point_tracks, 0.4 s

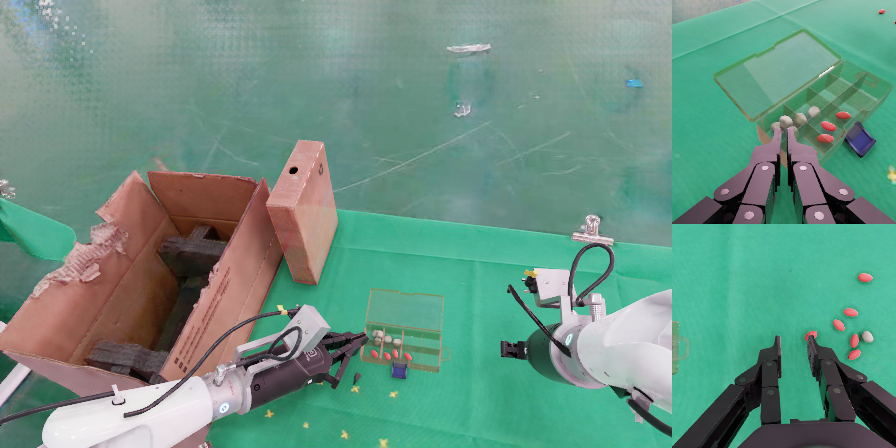R 311 210 672, 16 29 94, 98 4 -18, 25. L 44 206 729, 76 -9 65, 57 57 -59, 4. Camera 725, -12 -65 -75
0: (549.8, 352.7, 0.559)
1: (511.2, 350.9, 0.676)
2: (540.6, 353.5, 0.668)
10: (306.7, 360.7, 0.651)
11: (365.2, 344.9, 0.721)
12: (356.9, 334.9, 0.736)

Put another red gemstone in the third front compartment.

0: (556.8, 353.1, 0.562)
1: (519.5, 352.4, 0.678)
2: (548.4, 356.3, 0.669)
10: (306.5, 363.6, 0.653)
11: (364.4, 348.2, 0.724)
12: (356.5, 338.5, 0.737)
